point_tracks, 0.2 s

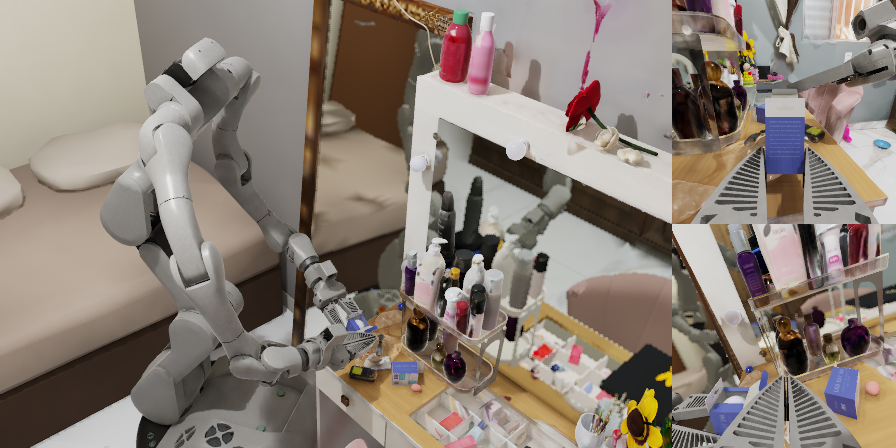R 97 314 1935, 76 -9 65, 51 69 -51, 2. L 52 306 2061, 51 69 -51, -85 30 -43, 51. Camera 1579, 0 -83 -56
0: (338.4, 348.3, 1.857)
1: (369.5, 336.4, 1.940)
2: (373.8, 342.5, 1.929)
10: (333.1, 298.8, 2.122)
11: (343.7, 334.2, 2.046)
12: (364.3, 325.2, 2.076)

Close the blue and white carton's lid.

0: (335.6, 352.5, 1.880)
1: (366.3, 340.5, 1.964)
2: (370.6, 346.9, 1.953)
10: (332.7, 298.8, 2.124)
11: (343.6, 334.1, 2.048)
12: (363.5, 325.3, 2.078)
